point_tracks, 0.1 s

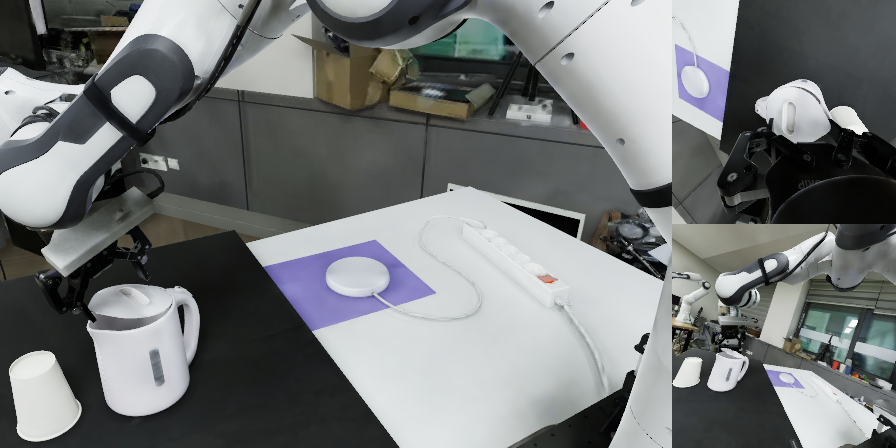R -316 108 796, 19 75 63, -63 59 -51, 88. Camera 650, 0 -89 -45
0: (79.5, 237.6, 0.721)
1: (149.1, 274.8, 0.824)
2: (87.5, 323.3, 0.769)

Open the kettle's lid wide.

0: (97.8, 204.9, 0.725)
1: (161.7, 250.4, 0.827)
2: (99.7, 294.2, 0.767)
